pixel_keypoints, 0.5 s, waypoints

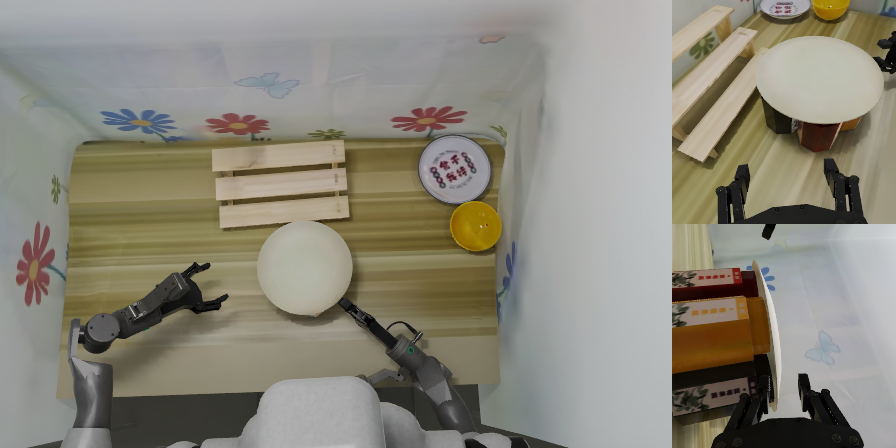R 20 174 1387, -75 -66 -5, 16 -10 -98, 28. L -261 125 1357, 74 -33 59, 53 82 -21, 72. Camera 1502, 0 -24 -97

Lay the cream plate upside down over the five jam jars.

R578704464531648488538648455 L329621500391616500368558501
